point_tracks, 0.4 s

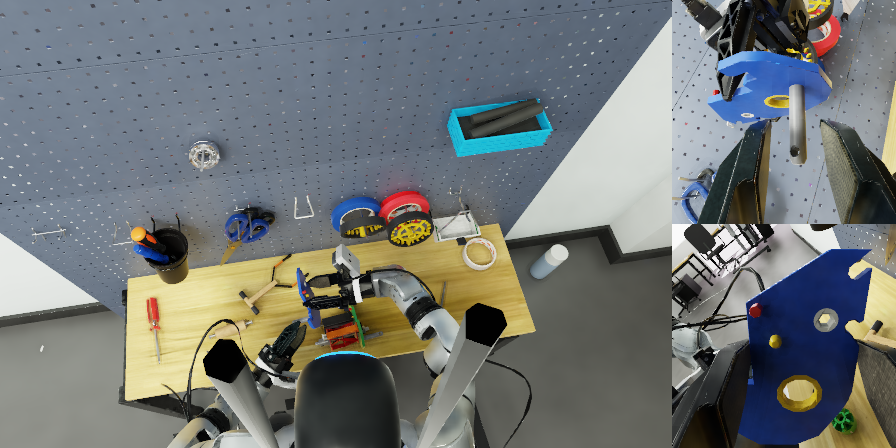R -53 140 956, -98 15 11, 2 -52 86, 56. L -74 211 965, 60 -79 15, 33 41 85, 28. Camera 1128, 1 -43 -90
0: (368.6, 285.1, 0.943)
1: (308.2, 306.1, 0.924)
2: (310.6, 281.7, 0.989)
10: (262.6, 377.4, 0.948)
11: (303.9, 330.5, 0.986)
12: (294.5, 325.2, 0.945)

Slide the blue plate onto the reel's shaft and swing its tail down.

0: (368.7, 285.0, 0.943)
1: (308.5, 303.9, 0.929)
2: (310.5, 283.5, 0.984)
10: (265.6, 370.8, 0.951)
11: (307.2, 324.8, 0.989)
12: (298.0, 318.9, 0.949)
